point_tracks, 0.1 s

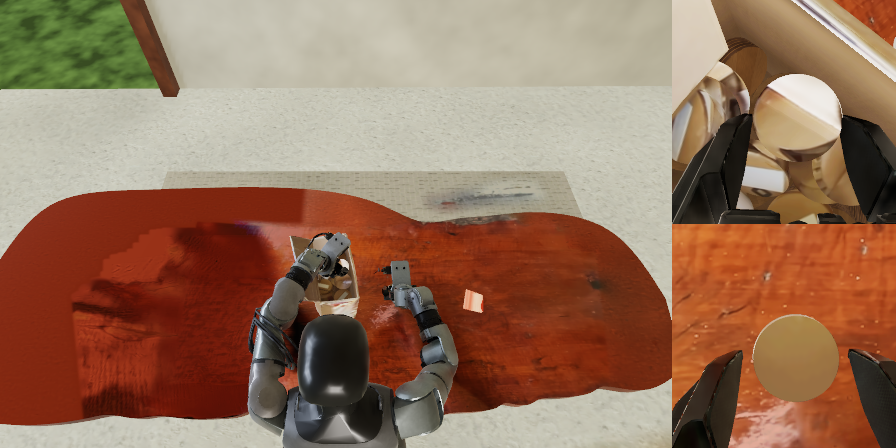R 180 195 1172, 2 4 100, 100 0 -2, 58. L 8 124 1142, 41 19 89, 72 53 -45, 49. Camera 1117, -2 -57 -82
0: (402.7, 295.4, 1.052)
1: (383.5, 289.8, 1.173)
2: (409.7, 289.8, 1.171)
10: (320.3, 262.6, 1.035)
11: (347.7, 273.9, 1.126)
12: (330.3, 260.0, 1.157)

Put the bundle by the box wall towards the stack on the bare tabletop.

0: (402.7, 295.5, 1.052)
1: (382.4, 289.8, 1.173)
2: (410.8, 289.8, 1.171)
10: (320.3, 262.6, 1.035)
11: (346.8, 273.2, 1.128)
12: (331.2, 260.7, 1.155)
